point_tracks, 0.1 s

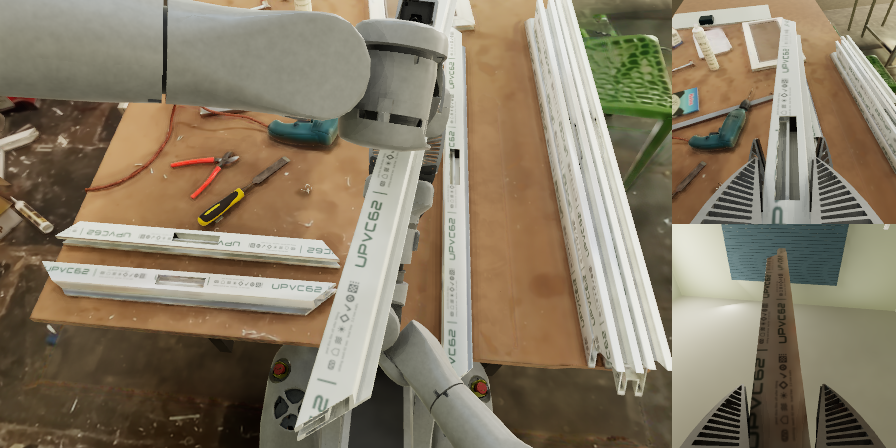R 116 -180 708, 16 -99 -3, -97 -16 17, 74. L 101 -164 662, 18 -19 96, 97 18 -15, 51. Camera 833, -6 -52 -85
0: (400.3, 183.0, 0.712)
1: (444.8, 107.5, 0.700)
2: (382.3, 100.1, 0.716)
10: (404.7, 101.6, 0.546)
11: (433.7, 110.4, 0.657)
12: (383.0, 102.9, 0.667)

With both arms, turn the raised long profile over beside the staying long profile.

0: (403.3, 189.9, 0.714)
1: (448.1, 116.1, 0.709)
2: (385.8, 108.4, 0.726)
10: (407.2, 95.5, 0.540)
11: (422.5, 101.7, 0.652)
12: (399.0, 98.2, 0.657)
